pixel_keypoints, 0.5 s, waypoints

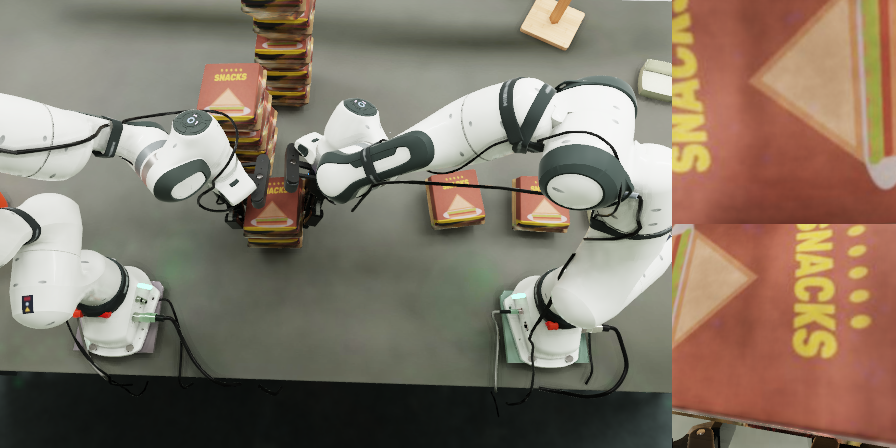R -78 -19 1189, -36 59 72, -6 -78 62, 53. L -221 -24 1194, 13 47 87, -5 88 -47, 60. Camera 1242, 0 -33 -94

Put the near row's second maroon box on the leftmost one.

R503437500486498505484470497 L380439488395498491399459488
